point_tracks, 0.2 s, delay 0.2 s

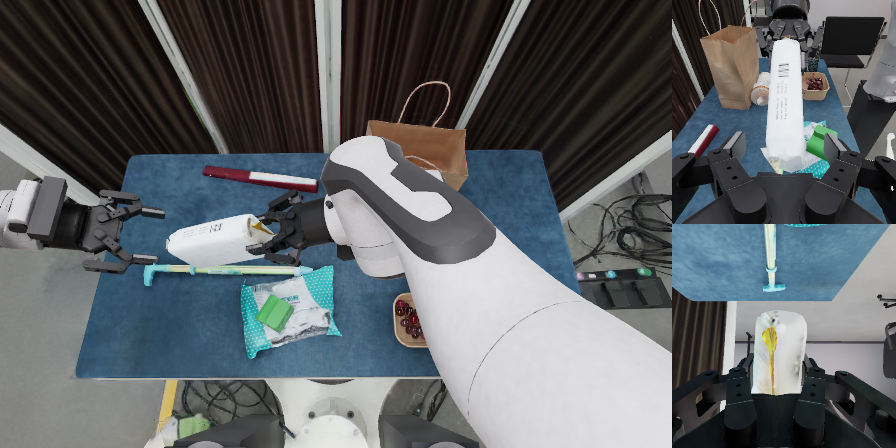R -139 20 638, -90 19 40, 1 91 -41, 41. L -318 22 636, 89 14 43, 4 92 -39, 75. Camera 874, -1 -40 -91
0: (316.9, 222.5, 0.590)
1: (259.1, 219.9, 0.650)
2: (256.3, 251.5, 0.626)
10: (73.9, 226.6, 0.585)
11: (151.3, 262.1, 0.618)
12: (159.8, 211.7, 0.655)

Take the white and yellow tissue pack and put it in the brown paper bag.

0: (316.6, 222.8, 0.589)
1: (257.9, 230.4, 0.642)
2: (257.0, 241.2, 0.633)
10: (58.6, 222.8, 0.575)
11: (136.7, 260.9, 0.606)
12: (147.9, 210.2, 0.645)
